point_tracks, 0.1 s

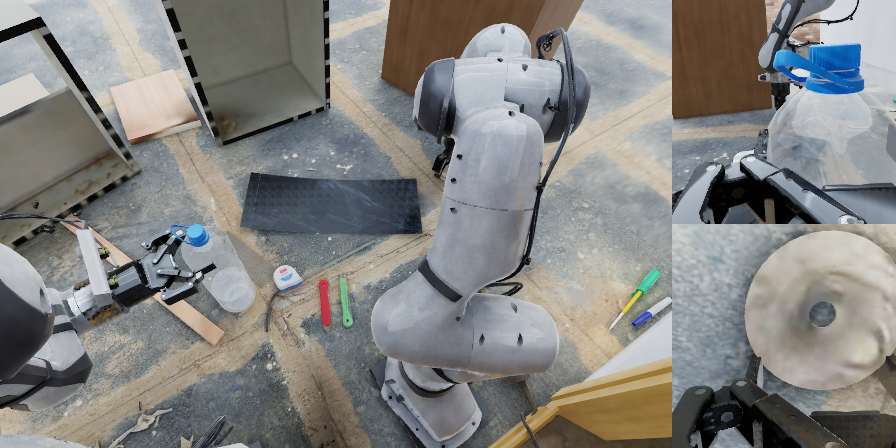R 349 -175 1130, 0 55 84, -69 60 -39, 84. L -251 45 683, 85 -46 27, 53 71 -46, 83. Camera 858, 0 -55 -84
0: (455.8, 141.5, 1.029)
1: (454.2, 160.7, 1.150)
2: (435.6, 178.3, 1.109)
10: (144.3, 278.0, 0.651)
11: (215.9, 267.6, 0.659)
12: (196.8, 228.1, 0.706)

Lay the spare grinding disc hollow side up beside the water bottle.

0: (455.9, 141.6, 1.029)
1: (453.3, 161.7, 1.148)
2: (436.8, 177.3, 1.111)
10: (144.5, 277.9, 0.651)
11: (212.1, 259.5, 0.668)
12: (200.5, 235.4, 0.697)
